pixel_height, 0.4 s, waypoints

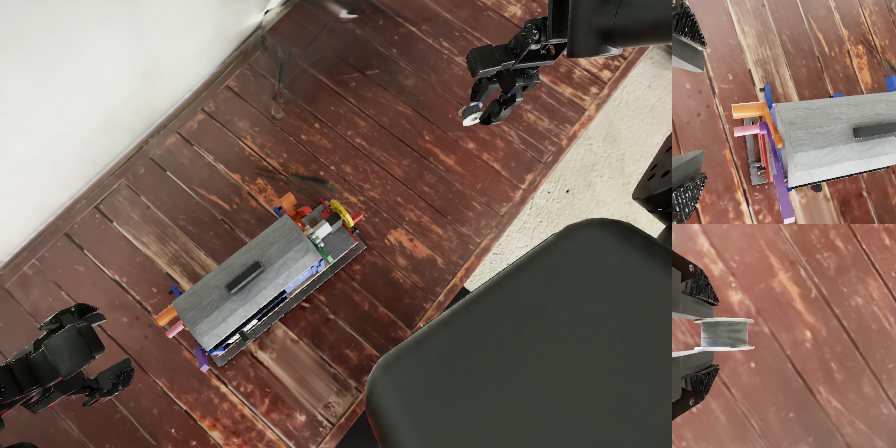R 325 877 510, -20 98 -6, -28 0 96, 27. L -351 723 10, 19 93 33, 54 18 -82, 69. Camera 953, 0 96 27, 100 0 0

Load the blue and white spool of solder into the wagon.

R433134136480484538473 L155294292520549519501
